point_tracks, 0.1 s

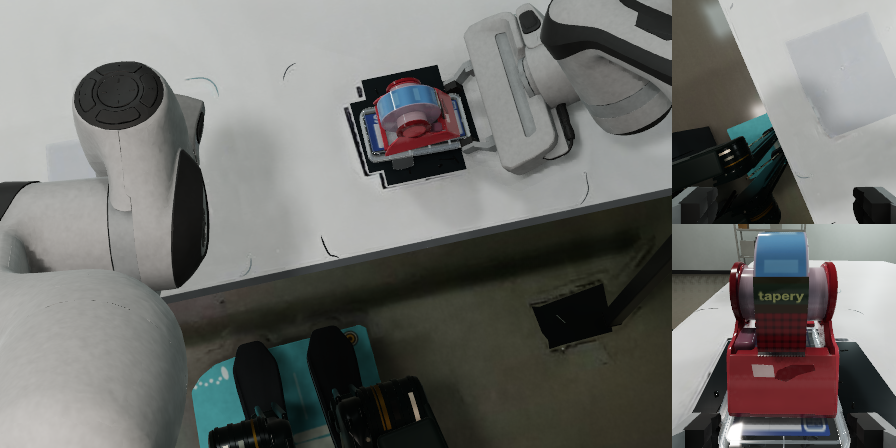R 159 -137 1272, -81 36 46, -21 -92 35, 70. L -172 3 1044, -1 37 93, 18 -91 36, 76. Camera 1157, 0 -37 -93
0: (549.0, 74.4, 1.217)
1: (471.1, 146.7, 1.256)
2: (453.2, 84.0, 1.287)
10: (151.4, 179.6, 0.933)
11: (180.5, 185.3, 1.062)
12: (157.9, 270.4, 1.027)

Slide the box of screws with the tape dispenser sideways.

0: (553.4, 64.3, 1.221)
1: (477.5, 137.3, 1.261)
2: (458.9, 79.6, 1.291)
10: (148.1, 193.6, 0.923)
11: (180.6, 197.0, 1.052)
12: (154.2, 284.3, 1.017)
